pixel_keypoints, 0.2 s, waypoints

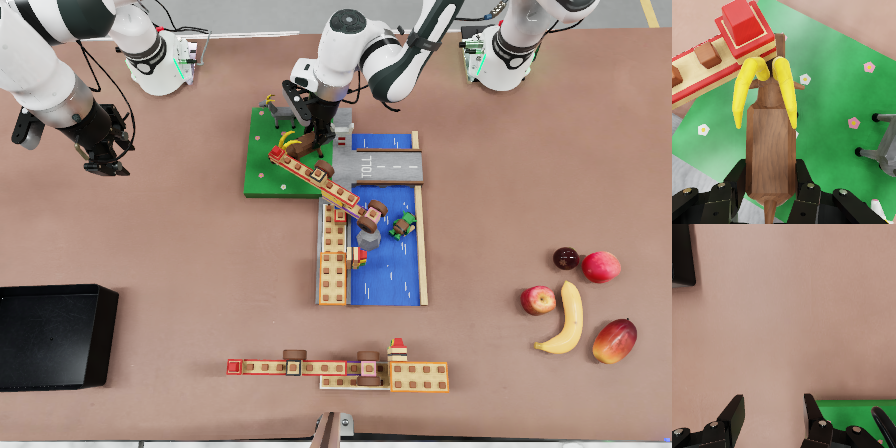R -427 -130 811, 2 33 94, 1 -94 33, 53. L -64 -229 1077, -25 46 86, -47 -83 30, 43. Camera 1047, -2 -33 -94

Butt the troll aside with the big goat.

R255355500287430499294379501 L487326501475367496480379506
